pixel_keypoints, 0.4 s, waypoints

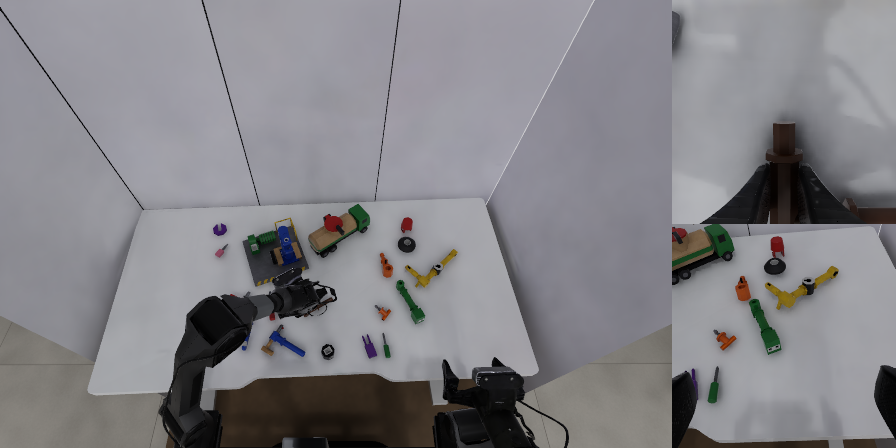R 280 294 793, -7 -42 91, 100 -2 7, 100. L -98 238 1107, -10 33 94, 87 -43 25, 15. Camera 1071, -1 -56 -83

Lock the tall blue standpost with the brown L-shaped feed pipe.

R660787500 L467616504474619504460630502
